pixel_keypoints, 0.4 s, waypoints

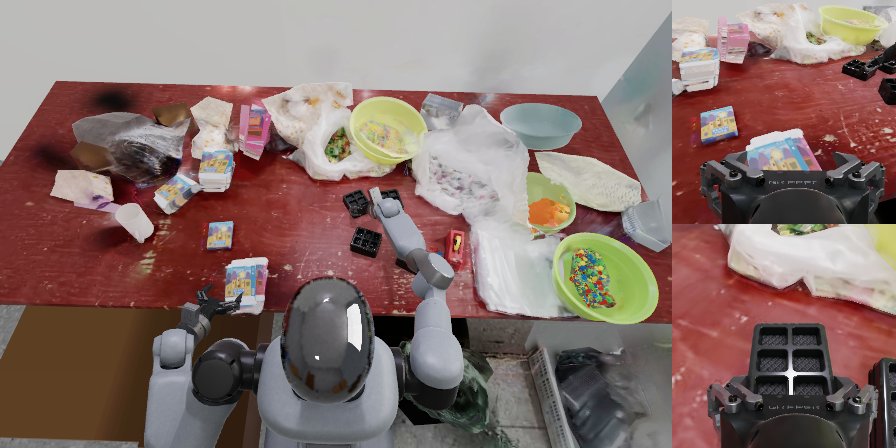R 99 -81 1632, -31 -12 94, 90 -37 24, 93. L -355 211 1225, 21 -39 90, 96 26 -11, 102. Camera 1359, 1 -52 -85

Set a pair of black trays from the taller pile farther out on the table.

R534476500513480501532467499
